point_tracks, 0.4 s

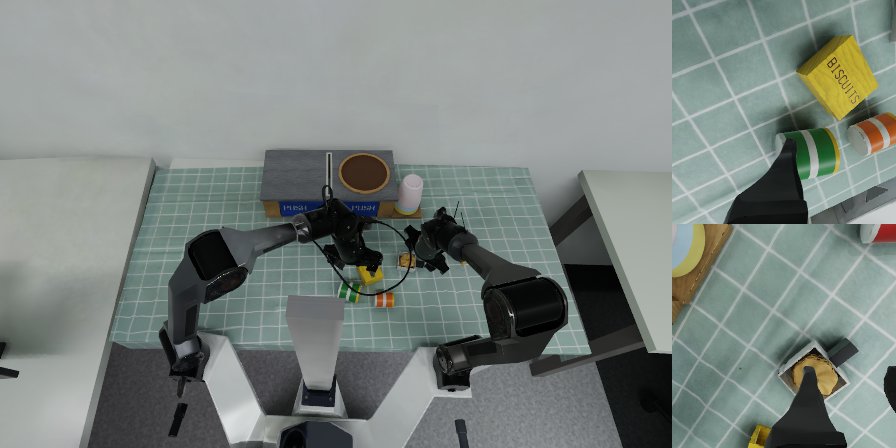R 228 85 941, 5 33 94, 61 74 -29, 48. L 56 109 894, 23 56 79, 92 14 -37, 76. Camera 914, 2 -52 -85
0: (431.0, 243.3, 0.828)
1: (413.2, 246.3, 0.951)
2: (430.6, 265.9, 0.931)
10: (348.4, 242.5, 0.799)
11: (376.3, 270.9, 0.876)
12: (340.4, 263.9, 0.911)

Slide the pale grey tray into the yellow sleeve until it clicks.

0: (441.9, 239.2, 0.827)
1: (418.9, 244.8, 0.947)
2: (431.3, 267.0, 0.925)
10: (353.8, 245.7, 0.810)
11: (377.7, 276.6, 0.888)
12: (347.0, 257.8, 0.933)
